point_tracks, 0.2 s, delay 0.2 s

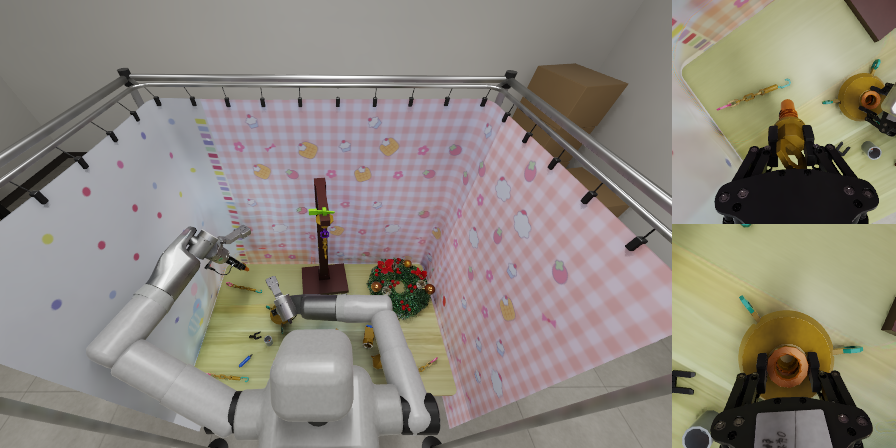R -241 368 1164, -27 29 92, 85 -37 37, 37. L -381 165 1062, 14 38 91, 85 42 -31, 22. Camera 1173, 1 -69 -72
0: (283.2, 308.4, 1.054)
1: (274.7, 311.6, 1.154)
2: (286.8, 305.2, 1.174)
10: (224.6, 257.3, 0.952)
11: (244.3, 267.8, 1.056)
12: (236.5, 262.9, 1.068)

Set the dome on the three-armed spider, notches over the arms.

0: (283.8, 308.7, 1.058)
1: (276.8, 311.2, 1.161)
2: (285.9, 306.3, 1.176)
10: (224.5, 257.4, 0.952)
11: (243.2, 267.2, 1.057)
12: (237.6, 263.6, 1.067)
